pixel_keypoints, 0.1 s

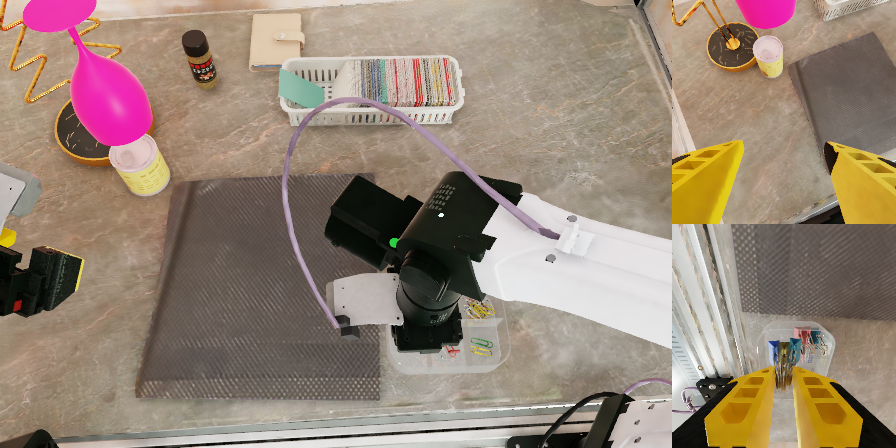R 90 112 618, 1 45 89, -4 -89 45, 16. L -322 30 591, 23 -11 97, 93 33 -18, 80. Camera 703, -1 -45 -89

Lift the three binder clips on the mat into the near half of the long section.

R593599509580672509576633505 L119573500244566499164518501
